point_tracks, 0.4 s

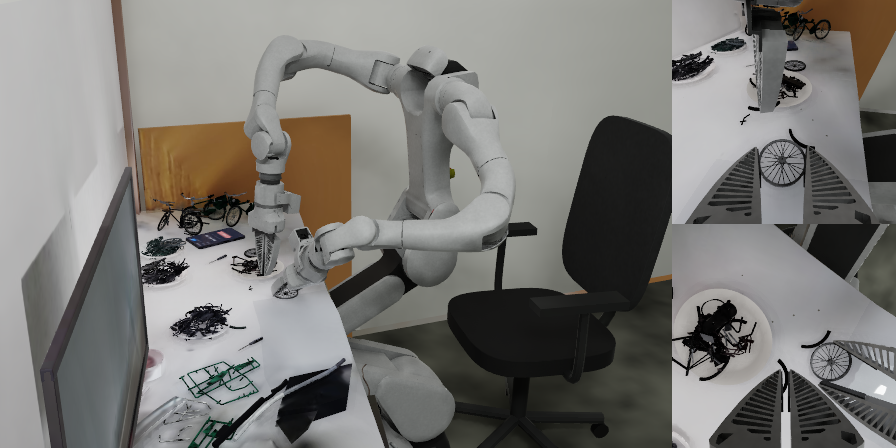R -185 121 1884, -7 96 28, 70 25 -67, 7. L -128 167 1846, -37 37 85, 87 -17 46, 60. Camera 809, 0 -94 -34
0: (268.2, 226.3, 1.850)
1: (262.8, 268.2, 1.893)
2: (269.3, 271.3, 1.875)
10: (301.8, 274.1, 1.744)
11: (300.3, 285.4, 1.864)
12: (272.3, 291.9, 1.828)

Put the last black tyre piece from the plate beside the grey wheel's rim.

0: (269.0, 230.1, 1.840)
1: (264.3, 272.9, 1.878)
2: (271.2, 274.9, 1.867)
10: (301.9, 274.2, 1.744)
11: (299.8, 285.6, 1.864)
12: (272.9, 291.9, 1.828)
